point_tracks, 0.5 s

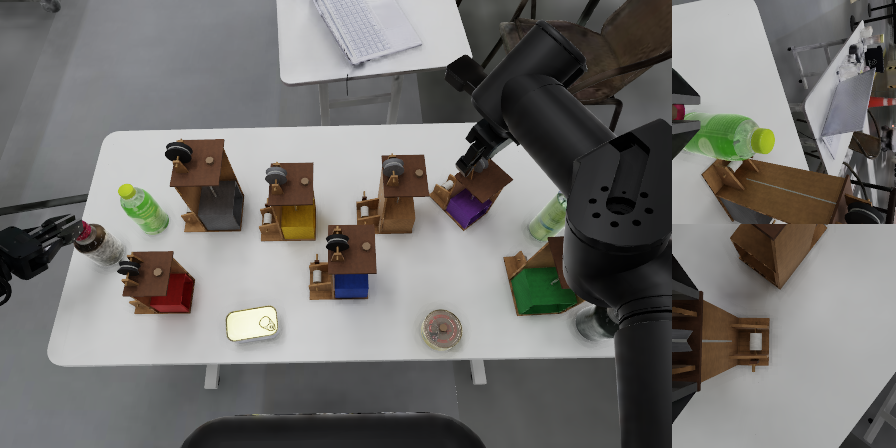R 270 -122 830, -4 36 93, 80 -55 25, 62. L -500 2 811, 46 -49 74, 86 45 -24, 13. Camera 875, -2 -43 -90
0: (500.5, 125.4, 0.718)
1: (460.4, 171.8, 0.820)
2: (490.7, 150.0, 0.840)
10: (6.2, 260.2, 0.722)
11: (77.8, 229.2, 0.807)
12: (65.3, 221.3, 0.815)

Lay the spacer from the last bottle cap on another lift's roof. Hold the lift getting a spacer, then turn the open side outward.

0: (509.6, 131.9, 0.696)
1: (474.7, 172.3, 0.803)
2: (491.6, 162.2, 0.812)
10: (-1.5, 254.0, 0.688)
11: (71.4, 220.5, 0.775)
12: (63.5, 215.6, 0.779)
